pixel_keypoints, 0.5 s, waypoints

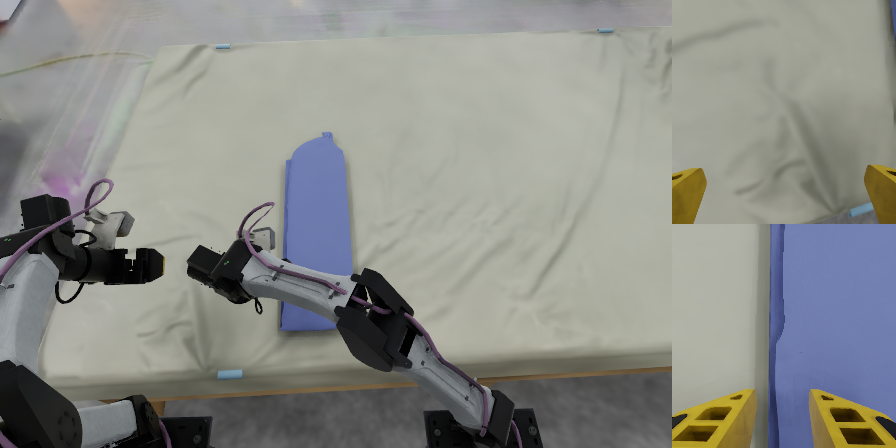R -126 105 889, 22 -3 98, 96 -19 -22, 31. L -386 85 796, 26 15 95, 96 -7 -25, 94. Camera 871, -1 -55 -83

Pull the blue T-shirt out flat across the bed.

R426598539435586535459581534 L250560500328564499277567501
